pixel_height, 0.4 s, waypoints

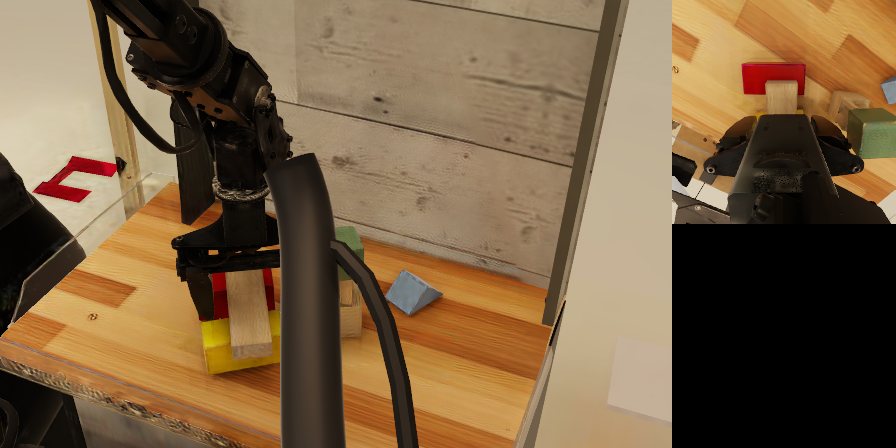R -63 403 461, -1 100 -1, 99 1 16, 52. Camera 453, 0 59 81, 100 0 0

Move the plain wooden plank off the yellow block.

R251291051501500499467
